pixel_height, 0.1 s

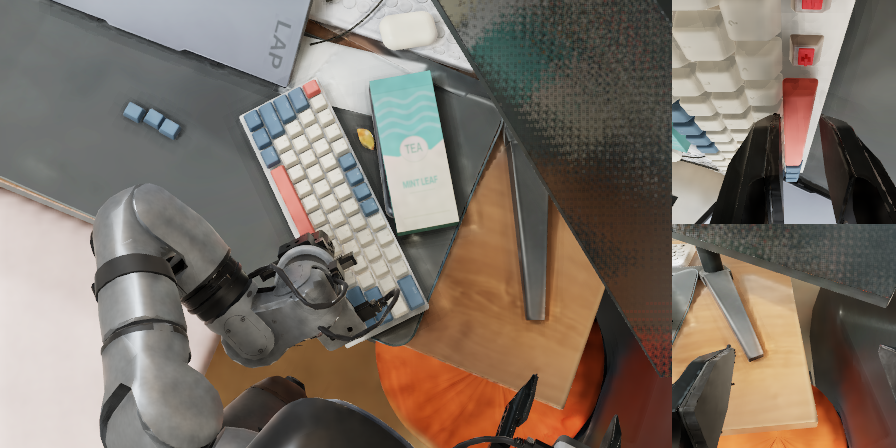R 230 871 20, 43 29 86, 89 2 -45, 80. L -29 944 196, 0 86 51, -88 24 -41, 21. Camera 978, 0 97 23, 100 0 0

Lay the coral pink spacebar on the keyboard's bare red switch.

R572406107 L308244040500500500510
